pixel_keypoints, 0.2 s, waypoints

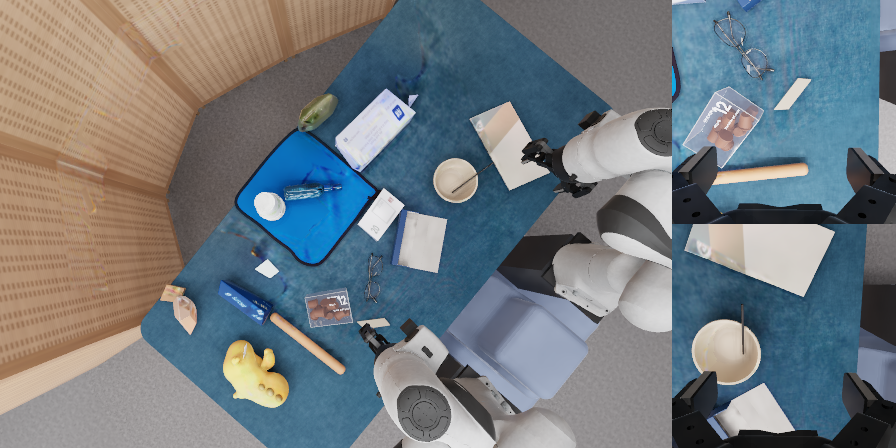R 446 -109 873, 0 5 100, 74 67 -3, 85. L 103 261 851, -4 5 100, 70 72 -1, 85. Camera 1167, 0 -5 -100

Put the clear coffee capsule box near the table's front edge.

L521668577533682561507622570
